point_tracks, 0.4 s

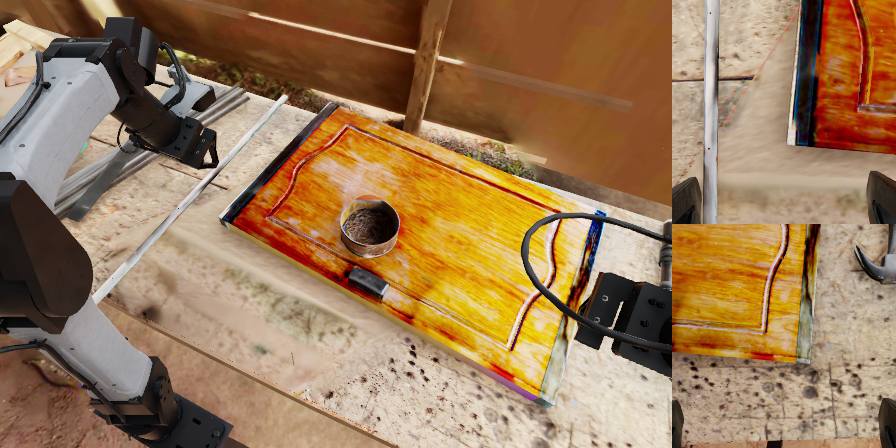R 302 110 395, 18 16 97, 90 38 -23, 98. L -247 -121 680, 16 25 96, 91 34 -24, 79. Camera 691, 0 -57 -82
0: (732.4, 352.0, 0.278)
1: (576.0, 308.7, 0.408)
2: (702.5, 360.7, 0.381)
10: (150.4, 119.5, 0.565)
11: (217.0, 162.8, 0.668)
12: (169.9, 145.9, 0.692)

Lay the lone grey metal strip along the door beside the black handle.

10: (157.1, 114.4, 0.621)
11: (216.3, 155.8, 0.723)
12: (176.3, 140.3, 0.747)
